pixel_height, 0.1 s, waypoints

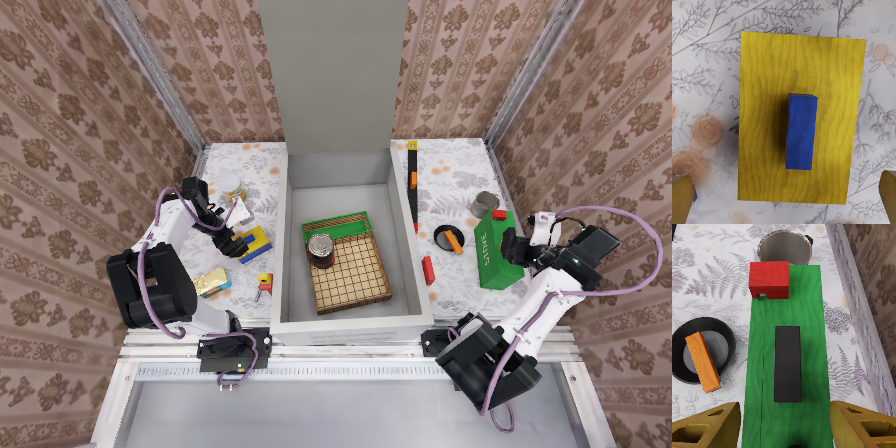R 445 669 321, 8 71 70, 99 1 -12, 44. L -322 760 396, 25 96 16, 60 -3 -80, 92. Camera 845, -3 87 50, 100 3 0

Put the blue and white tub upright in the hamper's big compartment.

R519243177500500500499 L241236088507504497501
